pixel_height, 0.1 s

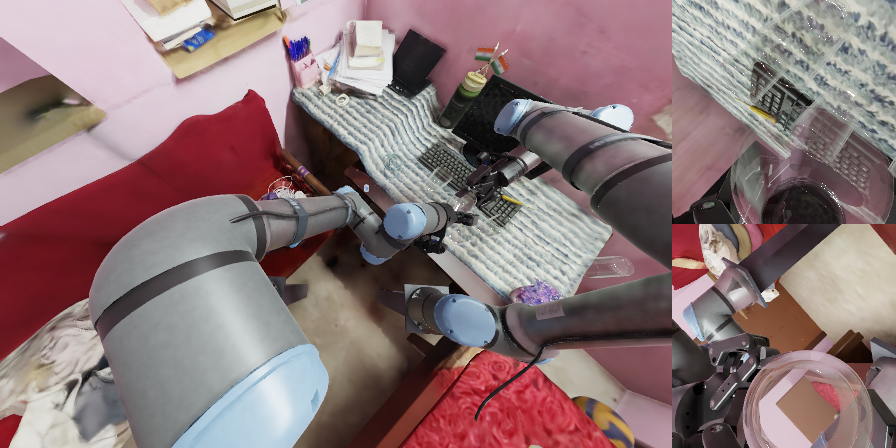R 383 551 242, -77 37 -52, 59 72 -36, 67. L 362 555 206, 76 59 26, -64 62 46, 73. Camera 754, -2 95 30, 100 2 0

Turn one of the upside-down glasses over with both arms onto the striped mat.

R463202204500500500520 L457214198500500500460
